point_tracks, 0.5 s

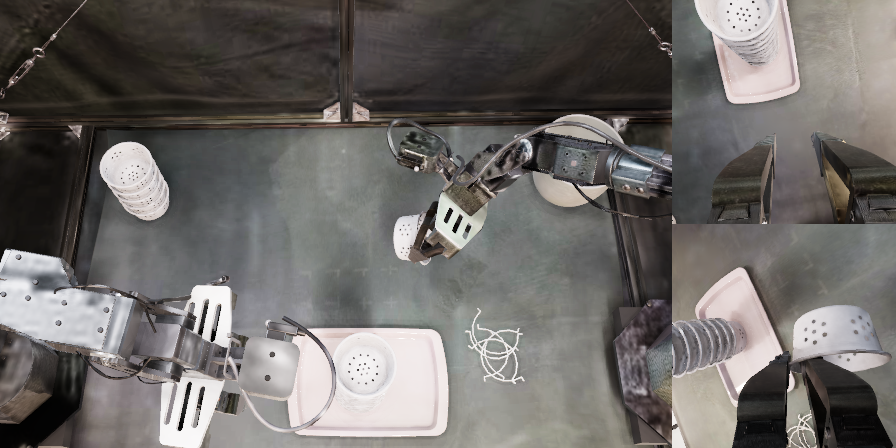R 108 38 891, -52 56 64, 39 -51 76, 4. L -99 171 709, 35 42 84, -14 91 -40, 28. Camera 955, -1 -40 -92
0: (474.8, 199.7, 0.813)
1: (413.9, 256.8, 0.882)
2: (419.2, 247.2, 0.900)
10: (182.4, 355.4, 0.608)
11: (239.4, 406.7, 0.699)
12: (248.1, 361.6, 0.718)

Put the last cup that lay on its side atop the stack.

0: (453.2, 195.5, 0.749)
1: (407.1, 266.6, 0.822)
2: (416.0, 260.1, 0.836)
10: (182.7, 355.4, 0.608)
11: (239.4, 406.7, 0.699)
12: (248.1, 361.5, 0.718)
